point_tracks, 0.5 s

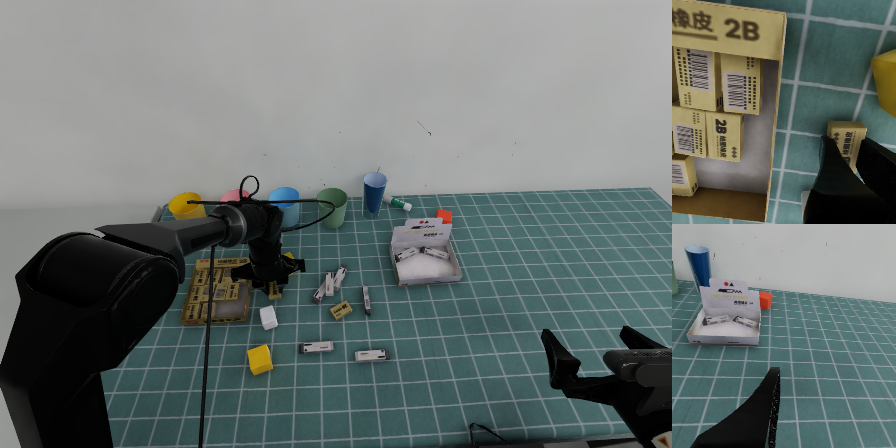R 360 162 429, 7 -47 88, 99 -8 -12, 100. L -136 139 660, -2 67 75, 99 -12 12, 20. Camera 603, 1 -66 -75
0: (664.9, 428.0, 0.323)
1: (544.2, 339.8, 0.436)
2: (635.9, 336.8, 0.422)
10: (265.1, 255.2, 0.571)
11: (283.1, 286.2, 0.663)
12: (264.4, 288.8, 0.658)

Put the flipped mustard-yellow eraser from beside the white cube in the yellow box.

0: (665.0, 427.8, 0.323)
1: (544.2, 339.7, 0.436)
2: (636.1, 336.6, 0.422)
10: (226.4, 250.0, 0.518)
11: (250.5, 284.9, 0.609)
12: (233.0, 286.1, 0.607)
